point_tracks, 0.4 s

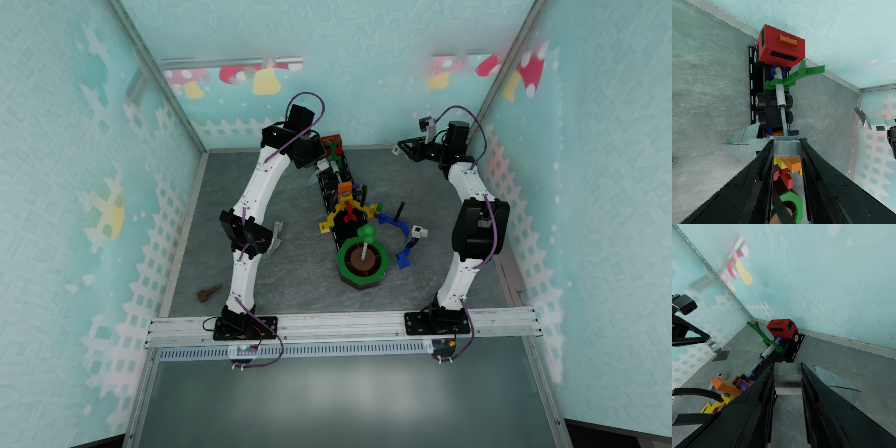R 227 -271 959, -74 -38 56, 67 -35 65, 26. L -58 -218 929, 33 -4 94, 85 -42 -32, 26. Camera 953, -1 -48 -88
0: (436.1, 152.4, 0.893)
1: (399.4, 145.0, 0.945)
2: (406.4, 142.7, 0.974)
10: (302.1, 149.8, 0.815)
11: (324.2, 153.8, 0.921)
12: (312.7, 160.7, 0.936)

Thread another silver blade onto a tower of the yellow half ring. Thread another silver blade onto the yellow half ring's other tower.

0: (437.6, 147.8, 0.855)
1: (400.4, 139.7, 0.909)
2: (403.2, 138.9, 0.923)
10: (303.4, 145.1, 0.756)
11: (333.5, 148.3, 0.846)
12: (328.8, 151.9, 0.857)
